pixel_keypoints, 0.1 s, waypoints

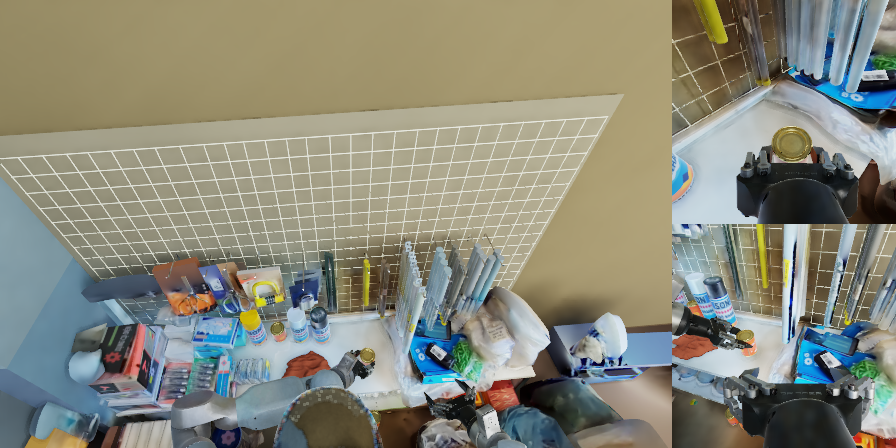R 310 486 1033, -27 -15 95, 93 -29 22, 104. L 114 478 1236, 48 3 88, 76 49 -43, 55. Camera 1283, -3 -70 -71

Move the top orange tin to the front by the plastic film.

L519714501538702507529693493
